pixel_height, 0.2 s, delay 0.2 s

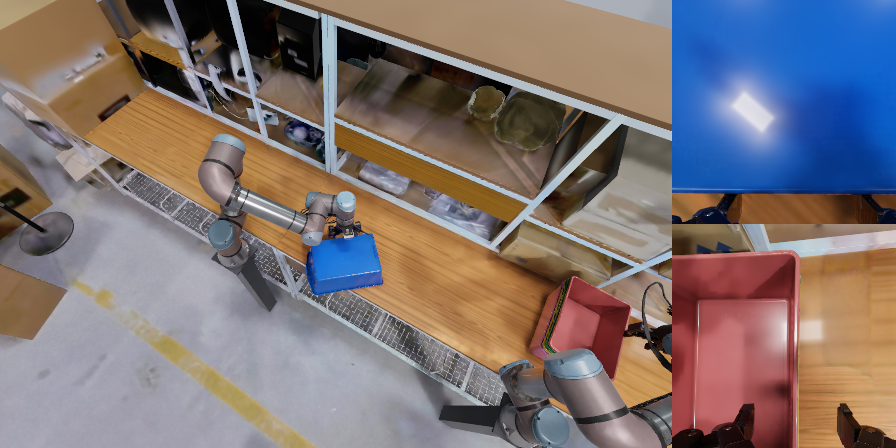R 1064 1212 197, -4 100 8, 82 8 -56, 68. L 38 1357 681, 0 100 0, -99 0 -16, 88. Camera 1479, 0 88 48, 100 0 0

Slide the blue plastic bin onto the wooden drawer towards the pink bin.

R636340266500500500501 L347242123500506500500
